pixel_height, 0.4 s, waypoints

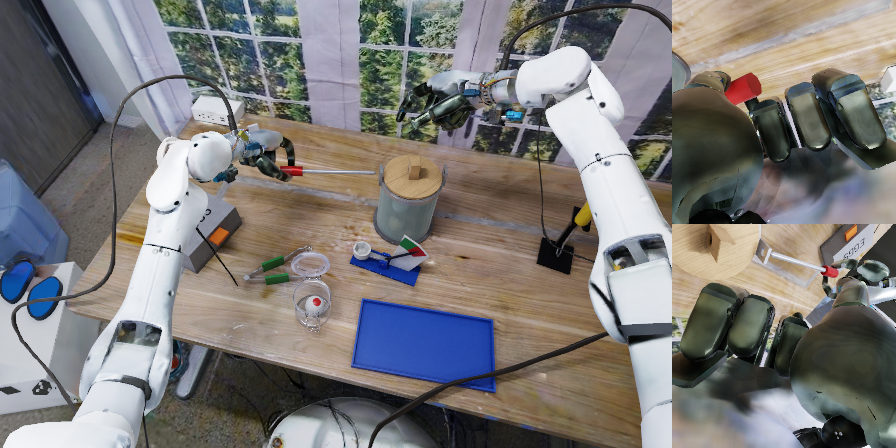R 135 556 653, -70 66 -26, 3 -34 -94, 52, tips -37 -136 243, -35 -200 244, -13 -141 144, 13 -141 142, 25 -150 134. L -103 710 675, 35 93 1, -3 0 100, 18, tips -34 152 235, -35 184 235, -10 148 141, 10 148 135, 28 157 124. Camera 895, 0 80 60, 100 0 0

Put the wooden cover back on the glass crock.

R406126339500500500504t500499500i500501500r500500500l500500500 L294173184500500500482t500500500i500500500
